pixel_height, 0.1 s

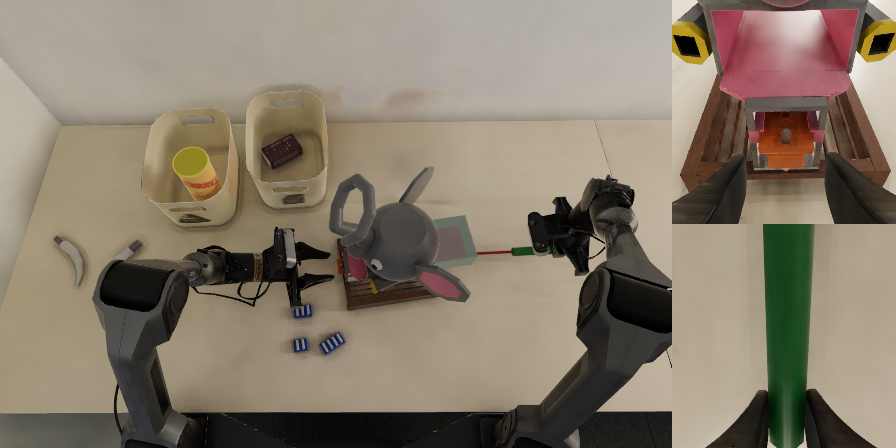R 456 857 338, 7 100 -1, -5 1 100, 18. L -33 839 294, 92 37 15, 15 1 -99, 42. Camera 915, -1 91 42, 100 1 0

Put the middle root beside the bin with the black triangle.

R558249058500500499485 L325268074499500500501
